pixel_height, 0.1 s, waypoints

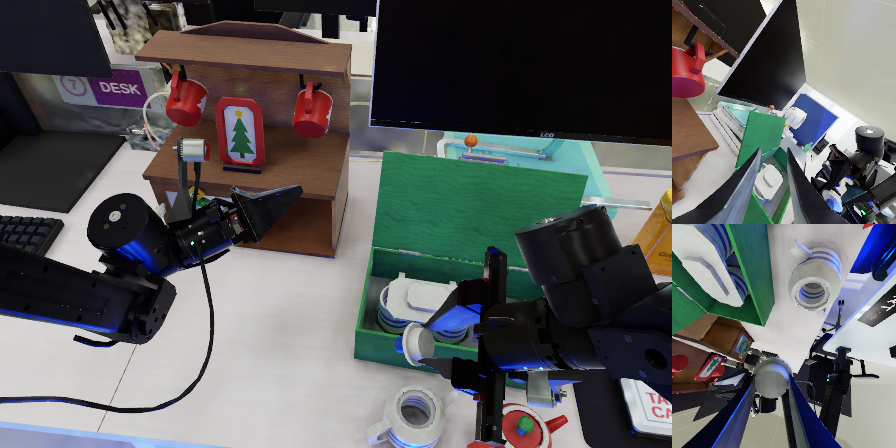R 96 426 237, -57 75 34, -19 28 -94, 32. L -55 378 410, 89 -21 40, 20 -61 -77, 31. Camera 607, 0 72 69, 100 0 0

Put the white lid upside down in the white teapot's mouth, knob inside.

R433353170491503488489 L290195227499501500501
